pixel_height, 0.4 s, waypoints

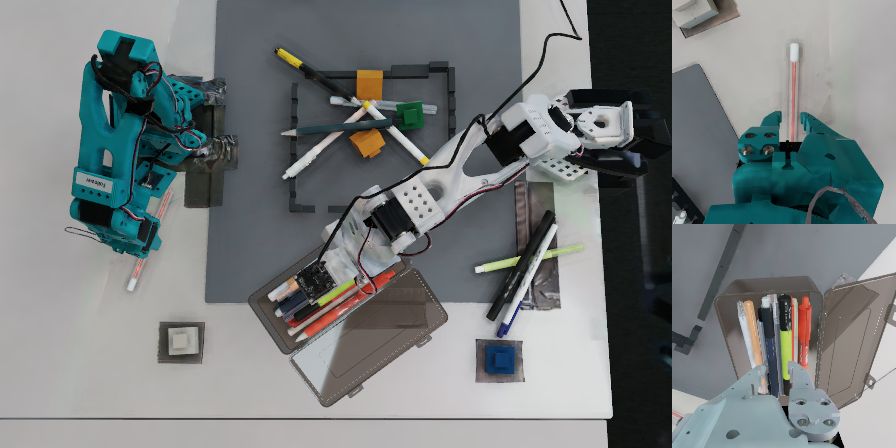R -12 790 71, -25 95 -17, 54 0 -84, 17. L -262 829 111, -3 100 -4, -94 -2 34, 17. Camera 863, -4 99 16, 100 4 0

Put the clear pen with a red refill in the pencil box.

R354209084503510503499 L155244013500501500499
